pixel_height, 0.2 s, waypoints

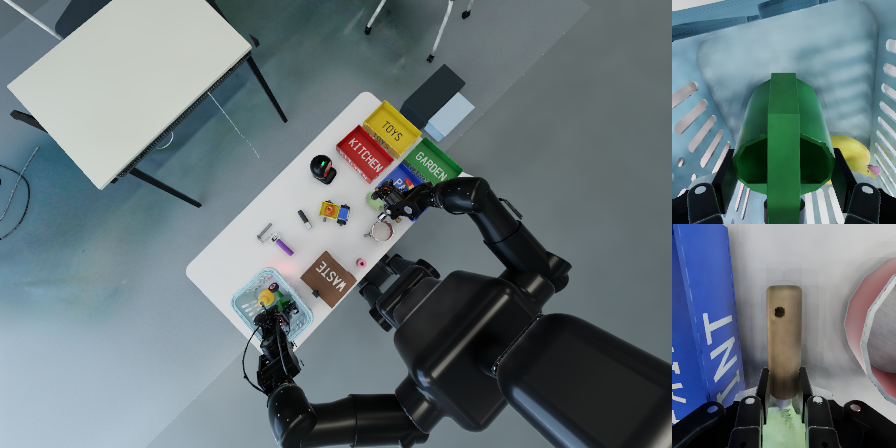R 234 1019 162, 11 99 9, -73 14 -67, 25. L -218 978 -246, -13 96 23, -87 0 -49, 68. Camera 1047, 0 100 10, 100 0 0

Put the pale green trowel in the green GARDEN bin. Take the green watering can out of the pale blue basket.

R390208063501500501475 L283307068500500500459
